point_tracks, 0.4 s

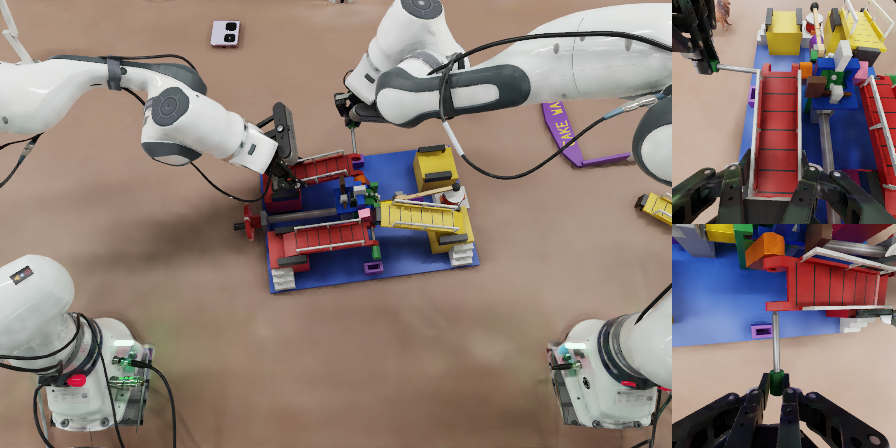R 37 -236 1049, -28 32 91, -95 2 -30, 17. L -80 -110 1020, 53 22 82, 15 93 -34, 52. Camera 1027, -1 -35 -94
0: (370.5, 88.7, 0.941)
1: (360.0, 120.1, 1.055)
2: (344.6, 119.4, 1.044)
10: (263.9, 155.5, 0.921)
11: (301.7, 188.7, 1.007)
12: (297.5, 159.7, 1.032)

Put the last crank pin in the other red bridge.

0: (366.1, 82.7, 0.955)
1: (355.2, 120.1, 1.062)
2: (346.7, 120.0, 1.056)
10: (262.6, 155.8, 0.921)
11: (299.3, 180.7, 1.014)
12: (297.6, 167.8, 1.025)
